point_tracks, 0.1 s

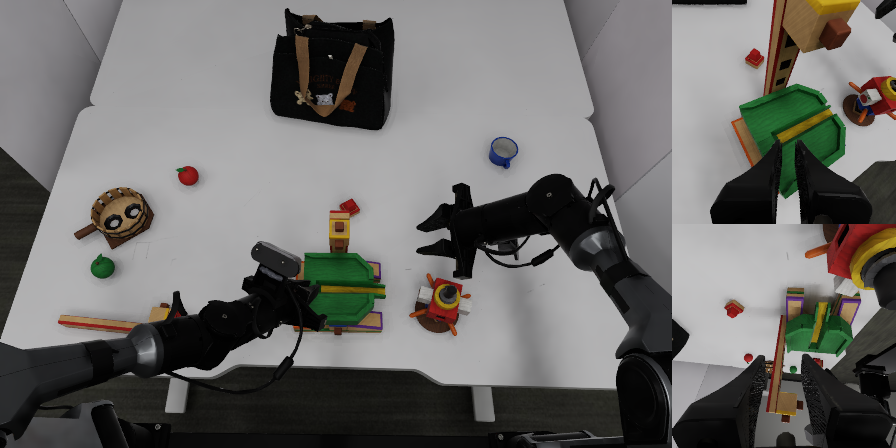R 146 25 744, -62 21 76, -8 94 -33, 33. L -44 107 751, 48 -12 87, 83 38 -41, 12. Camera 848, 0 -45 -90
0: (491.6, 223.6, 0.652)
1: (427.0, 224.0, 0.752)
2: (426.3, 255.2, 0.735)
10: (262.9, 310.7, 0.647)
11: (316.7, 293.8, 0.745)
12: (301.0, 285.3, 0.758)

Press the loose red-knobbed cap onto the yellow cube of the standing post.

0: (518.4, 245.5, 0.637)
1: (449.4, 239.0, 0.738)
2: (448.1, 272.8, 0.722)
10: (254.7, 303.7, 0.650)
11: (313.3, 289.9, 0.743)
12: (295.8, 282.4, 0.760)
